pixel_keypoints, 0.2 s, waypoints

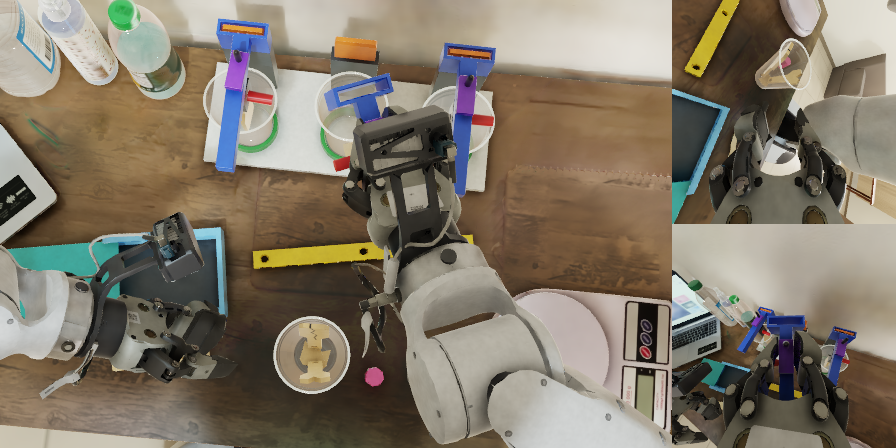R 33 -86 748, -32 -82 48, 95 -27 16, 19. L -121 132 871, 80 26 54, 34 55 -76, 34. Camera 1007, 0 -16 -99

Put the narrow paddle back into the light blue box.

R559461482516302497538297492 L265659503376725516363661513
